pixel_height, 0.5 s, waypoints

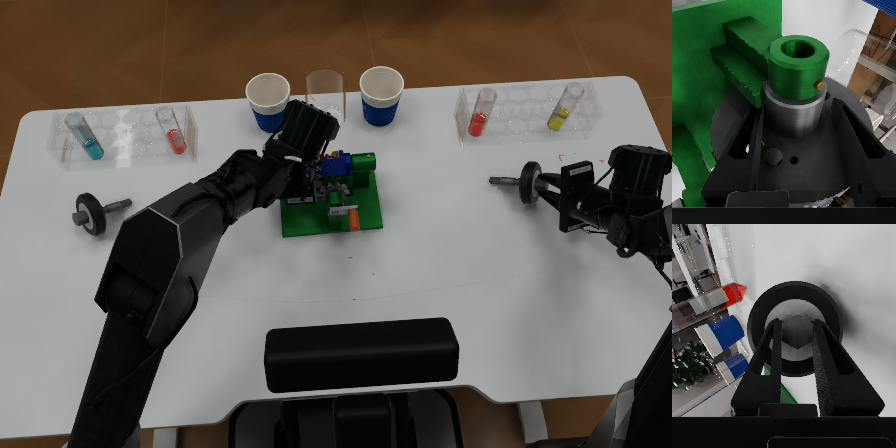R 339 771 482, -33 62 71, 13 78 -61, 20. L -60 739 504, 9 77 63, -8 -62 78, 45. Camera 819, -1 88 47, 100 1 0

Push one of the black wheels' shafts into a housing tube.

R543175069499497504480 L300165109499501500499
